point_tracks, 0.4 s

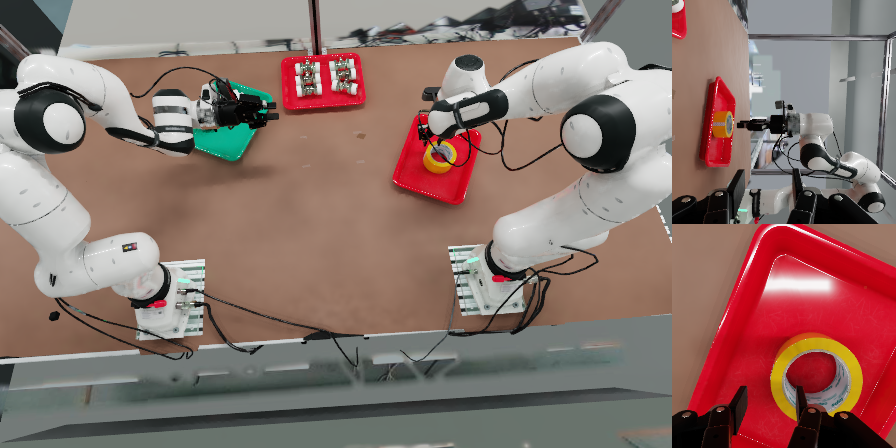R 333 -283 1182, 0 35 94, 100 -3 1, 46. L -191 -349 1052, 100 -6 2, 0 -35 -94, 46. Camera 1128, -1 -35 -94
0: (442.1, 120.8, 1.069)
1: (422.5, 142.8, 1.181)
2: (441.4, 142.3, 1.182)
10: (235.5, 113.3, 1.050)
11: (272.5, 104.0, 1.021)
12: (276.2, 118.1, 1.083)

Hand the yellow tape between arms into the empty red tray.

0: (448.6, 112.0, 1.018)
1: (427.7, 136.3, 1.130)
2: (447.5, 135.2, 1.131)
10: (235.4, 113.2, 1.050)
11: (272.5, 104.0, 1.021)
12: (276.2, 118.0, 1.083)
